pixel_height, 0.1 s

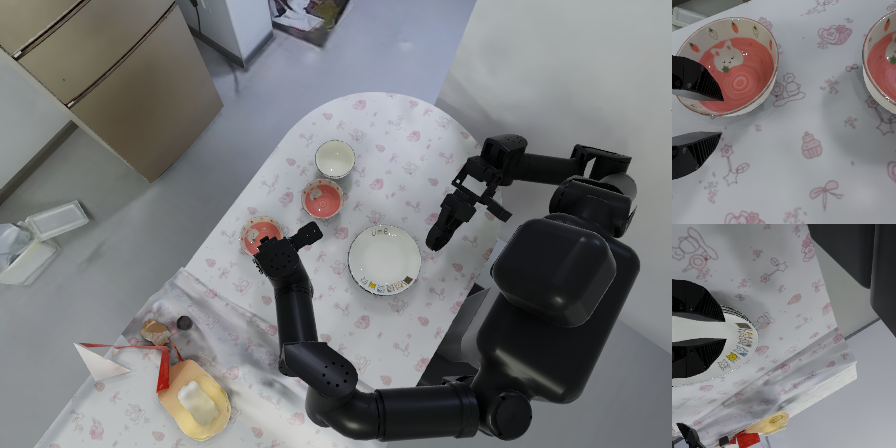R 262 1171 295, -50 47 -72, -67 -74 -1, 16. L -179 1211 274, -19 96 21, 52 28 -81, 31. Camera 1278, 0 96 29, 100 0 0

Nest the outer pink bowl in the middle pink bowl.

R427236106509500497502 L272255064500499500494
